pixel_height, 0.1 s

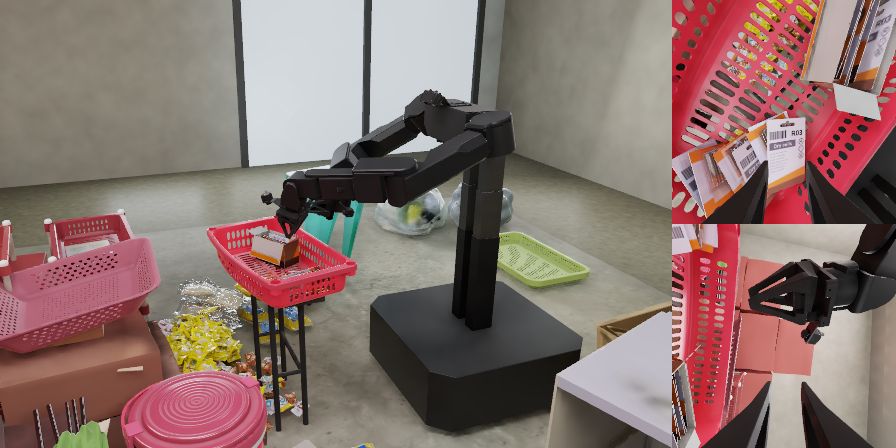R -83 607 1818, -64 -8 -77, 18 -98 -4, 23. L -135 644 1688, -13 96 25, 42 -17 89, 29. Camera 797, 0 34 94, 100 0 0

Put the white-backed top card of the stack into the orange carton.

R310206190502500500501 L299241132501500493501
